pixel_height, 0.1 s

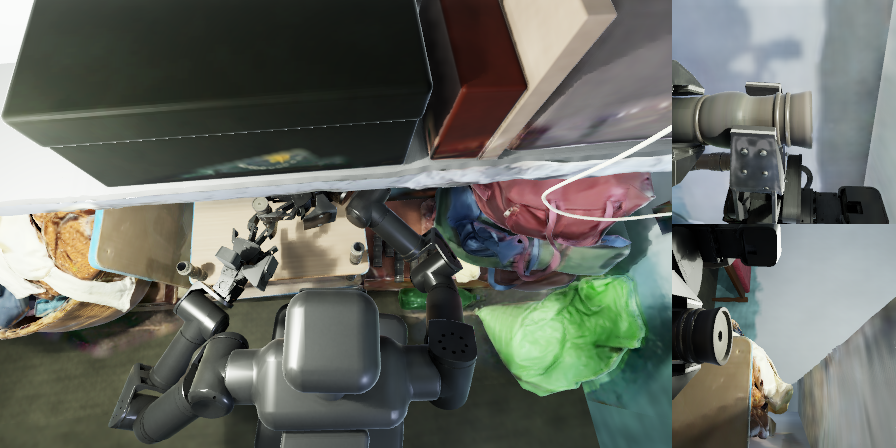R -205 813 323, -95 -7 -32, -32 0 95, 37. L -202 875 324, 39 1 92, 92 0 -39, 37. Camera 1113, -1 94 33, 100 1 0

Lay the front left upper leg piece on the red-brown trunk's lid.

R262209300500500500463 L268218237500500500540
